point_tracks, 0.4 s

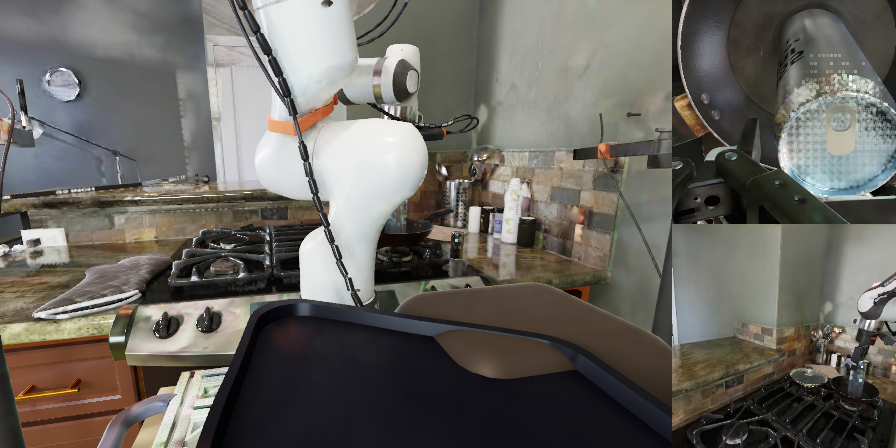R 154 -84 925, 0 94 33, -98 6 -17, 81. Camera 295, -2 -98 -20
0: (396.8, 146.3, 0.886)
1: (412.2, 191.5, 0.934)
2: (375.8, 193.1, 0.917)

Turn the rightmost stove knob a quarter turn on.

0: (397.2, 141.5, 0.883)
1: (413.9, 187.0, 0.931)
2: (374.8, 188.6, 0.913)
